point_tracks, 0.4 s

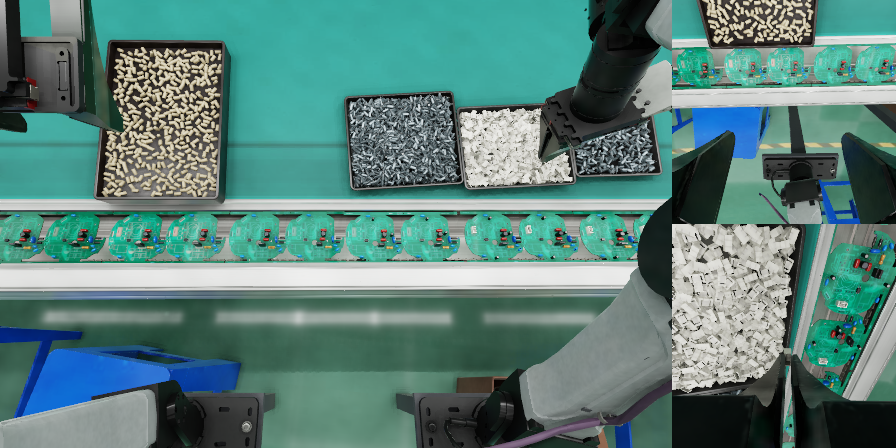R 320 -106 529, 31 37 87, 17 89 -43, 5. L -245 -97 316, 1 -6 100, 100 1 -1, 87. Camera 558, 0 -41 -91
0: (572.0, 98.1, 0.424)
1: (546.9, 146.2, 0.535)
2: (554.0, 159.3, 0.524)
10: (-109.1, 61.8, 0.197)
11: (120.8, 115.6, 0.316)
12: (2.1, 114.9, 0.317)

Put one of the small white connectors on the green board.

0: (544.3, 117.5, 0.402)
1: (512.9, 149.6, 0.520)
2: (523.3, 160.8, 0.514)
10: (-109.4, 61.9, 0.196)
11: (120.7, 115.6, 0.315)
12: (2.0, 114.9, 0.317)
